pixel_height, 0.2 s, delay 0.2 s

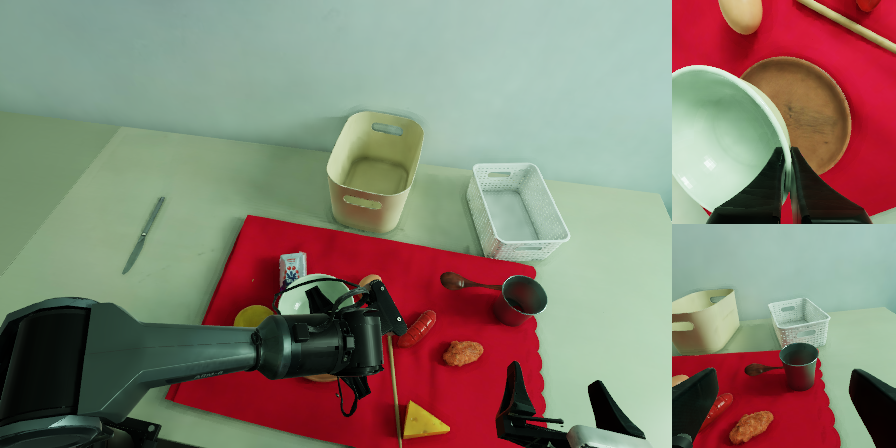R 280 508 126, 17 17 97, 98 11 -19, 100. L -6 595 214, -11 93 34, 46 36 -81, 4. Camera 694, 0 80 60, 100 0 0

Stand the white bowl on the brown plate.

R557384186 L337354073499501504496
